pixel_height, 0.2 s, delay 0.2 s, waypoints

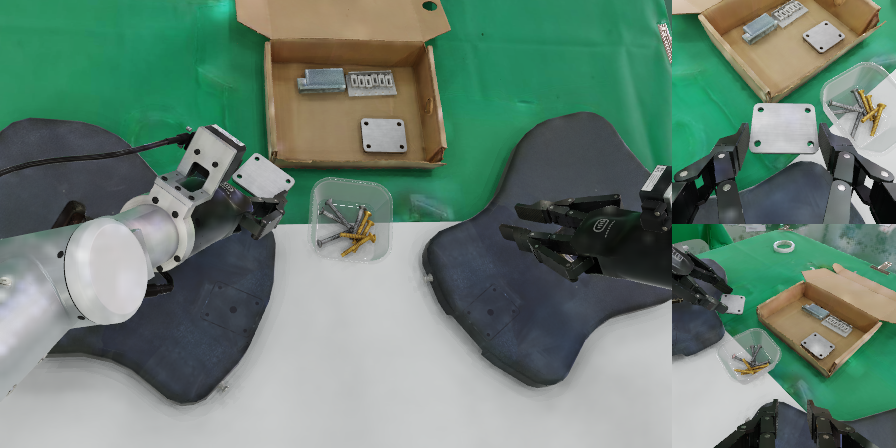R 353 723 304, -52 74 42, 62 0 78, 30. L 45 793 362, 43 71 56, 82 -4 -57, 65. Camera 885, 17 92 36, 98 -18 0

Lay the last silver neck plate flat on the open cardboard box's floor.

R519223162500500500500 L290150092496471505487
